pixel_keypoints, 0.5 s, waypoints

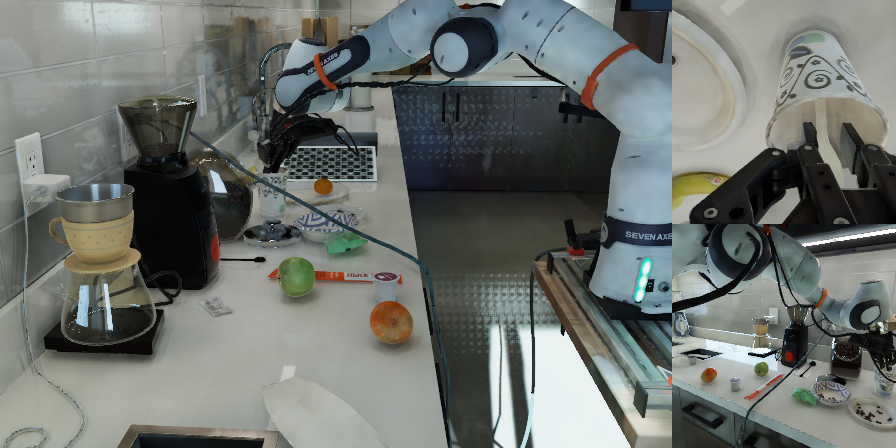R -163 -136 1704, -32 79 52, -63 23 -74, 24. Camera 490, 0 -96 -30

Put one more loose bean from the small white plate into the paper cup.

R447313476442374482430383476
